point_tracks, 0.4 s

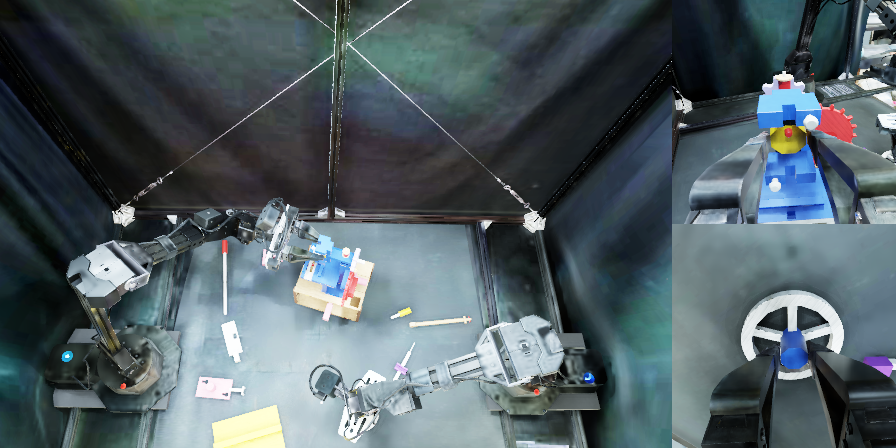R 62 444 1126, -3 45 89, 49 -77 41, 19. L -31 59 1069, 95 28 -11, -30 84 -45, 27. Camera 1231, 3 -45 -89
0: (366.5, 405.9, 1.019)
1: (358.1, 419.3, 1.118)
2: (365.9, 403.9, 1.134)
10: (272.3, 234.9, 1.082)
11: (319.0, 259.5, 1.058)
12: (325.6, 241.2, 1.079)

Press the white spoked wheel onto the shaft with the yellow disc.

0: (389.0, 368.0, 0.965)
1: (366.3, 383.1, 1.061)
2: (372.0, 372.5, 1.075)
10: (272.3, 234.9, 1.082)
11: (319.8, 257.2, 1.061)
12: (324.9, 243.3, 1.077)
